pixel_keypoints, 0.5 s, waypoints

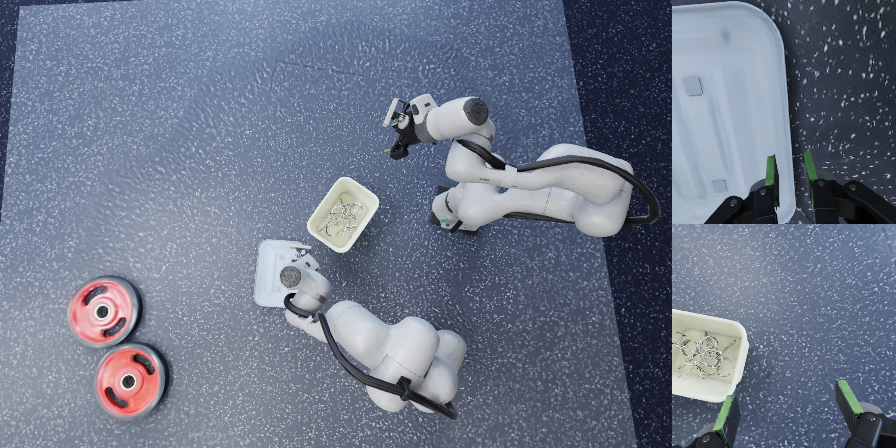R 178 -278 1085, -46 -3 89, 29 -95 12, 87. L -144 210 1358, -1 14 99, 100 3 1, 26. Camera 1445, 0 -14 -99

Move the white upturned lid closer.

L464575541472575537464574538
